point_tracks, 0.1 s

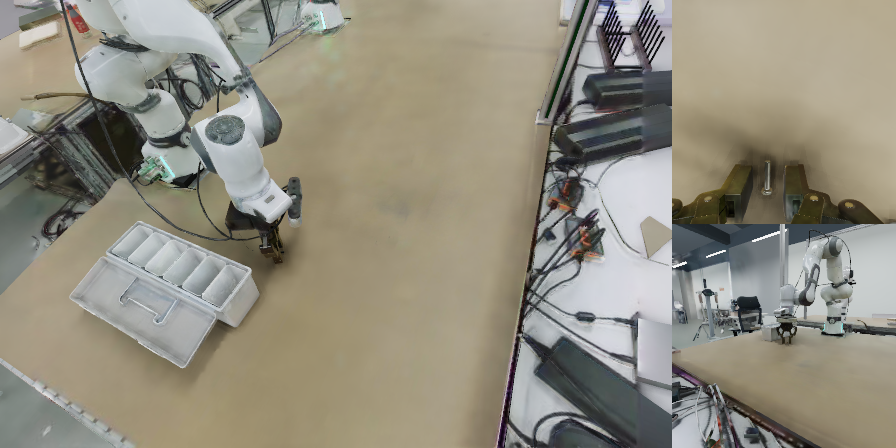R -143 65 909, 13 63 76, 9 76 -64, 25. Camera 728, -13 -64 -76
0: (264.3, 219.1, 0.817)
1: (277.9, 243.3, 0.923)
2: (277.7, 258.0, 0.894)

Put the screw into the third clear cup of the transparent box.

0: (264.5, 218.7, 0.817)
1: (277.9, 247.0, 0.915)
2: (277.8, 253.6, 0.902)
